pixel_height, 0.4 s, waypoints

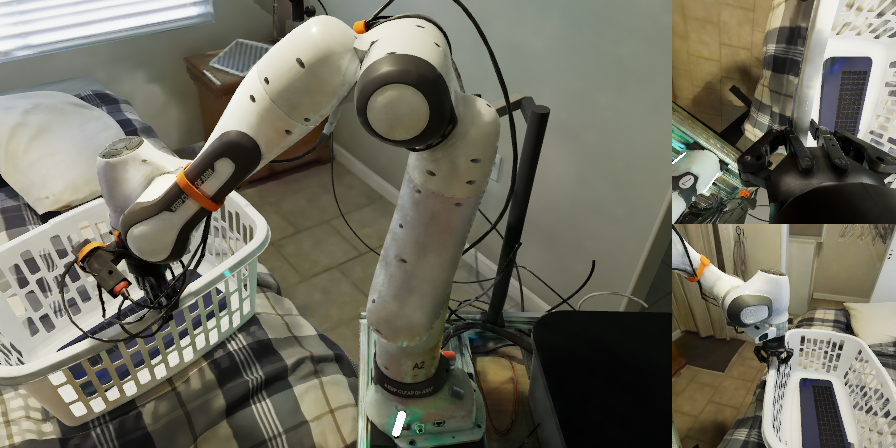R -320 770 755, 0 100 0, -69 0 72, 31. Camera 980, 0 60 80, 100 0 0

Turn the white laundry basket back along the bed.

R185284228501452500469
